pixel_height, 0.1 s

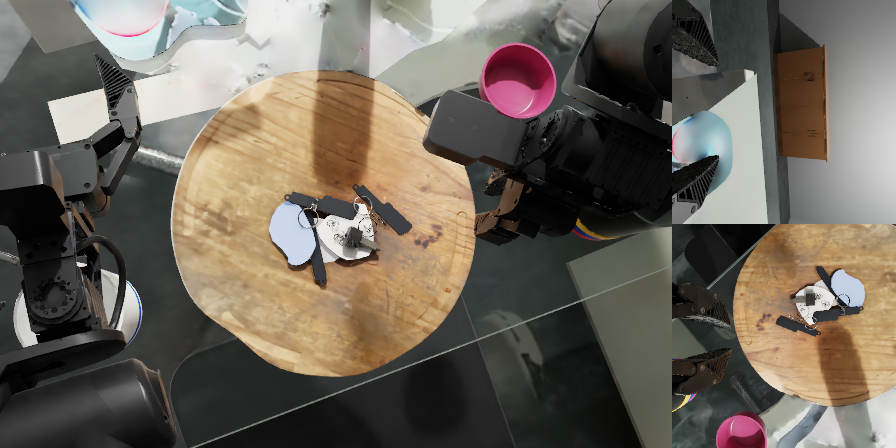R 274 718 114, 0 100 1, 35 -1 94, 26. L -177 648 238, -21 24 95, 98 1 21, 95. Camera 867, 15 98 12, 99 -15 0

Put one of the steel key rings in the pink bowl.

R467212139499500500501
